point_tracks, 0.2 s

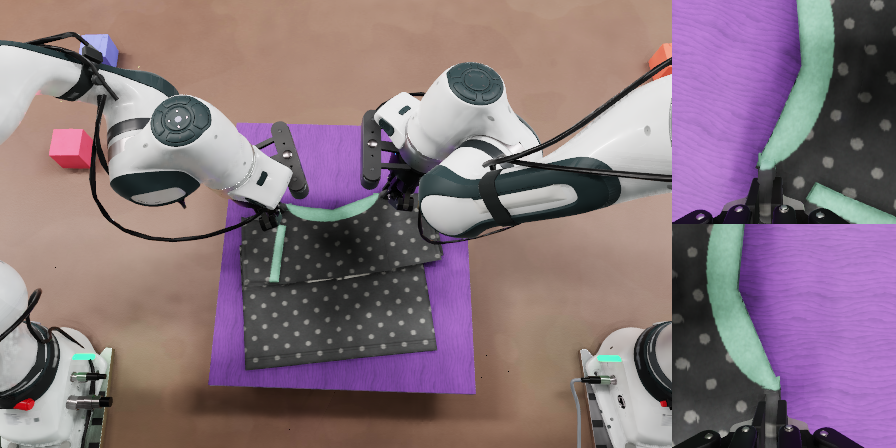R 97 -58 987, -22 33 92, 2 -94 34, 12. L -108 -29 980, 23 27 93, 29 90 -33, 12. Camera 1032, -1 -34 -94
0: (412.9, 163.5, 0.877)
1: (390.0, 200.2, 0.982)
2: (389.8, 184.1, 0.993)
10: (250.7, 185.0, 0.868)
11: (278.1, 215.7, 0.974)
12: (273.6, 200.0, 0.985)

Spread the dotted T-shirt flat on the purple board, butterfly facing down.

0: (417.9, 157.2, 0.840)
1: (393.4, 192.8, 0.947)
2: (393.4, 182.3, 0.954)
10: (248.9, 178.0, 0.832)
11: (276.1, 207.7, 0.941)
12: (273.3, 197.4, 0.947)
